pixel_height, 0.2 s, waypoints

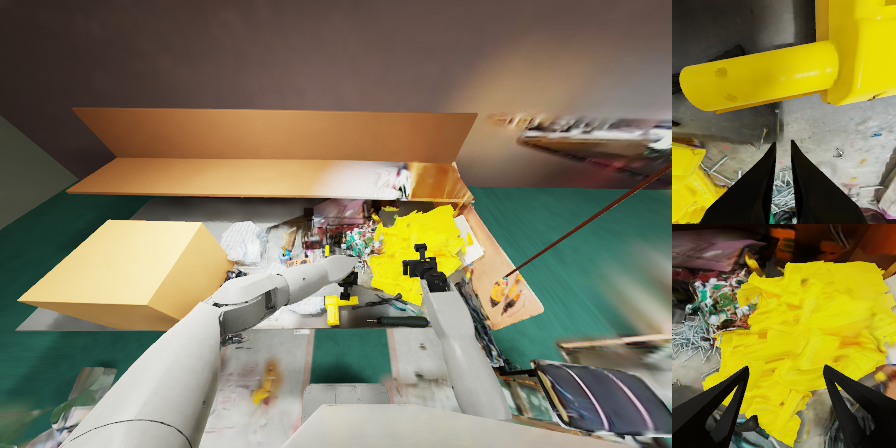R 350 741 430, 7 63 77, 99 -14 3, 89. L 51 904 389, 1 100 -1, -99 1 11, 17. Base. Camera 943, 0 75 66, 100 0 0

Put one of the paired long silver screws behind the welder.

R414261202500500500499 L348285034500500500501 B500500499
